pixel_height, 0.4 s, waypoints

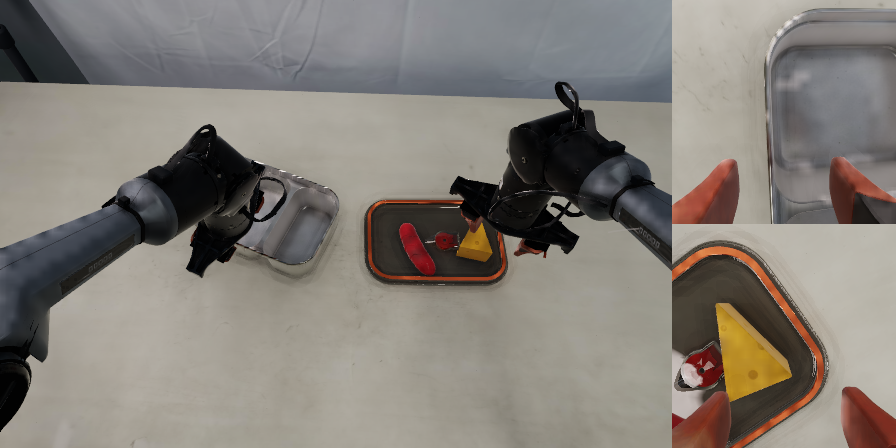R 233 556 305, 11 99 9, 81 -4 -59, 60. L -151 557 312, -16 96 25, 44 -16 89, 49. Camera 648, 0 86 50, 100 0 0

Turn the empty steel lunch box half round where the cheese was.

R499235092500500500501 L231242047498497504501
